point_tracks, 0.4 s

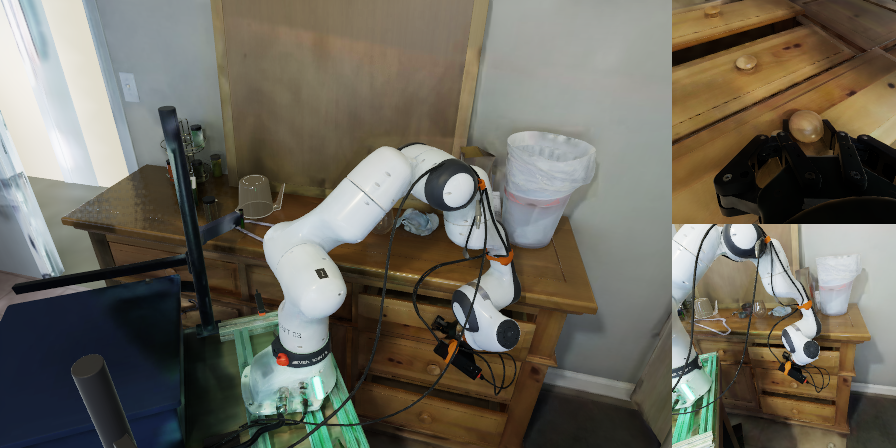R 325 332 1373, -24 20 95, -81 -57 -8, 46. Camera 817, 0 -85 -52
0: (461.3, 332.7, 1.259)
1: (449.9, 337.5, 1.376)
2: (433.0, 325.7, 1.370)

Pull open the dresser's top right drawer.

0: (457.7, 365.5, 1.164)
1: (439.9, 364.9, 1.278)
2: (432.9, 360.1, 1.276)
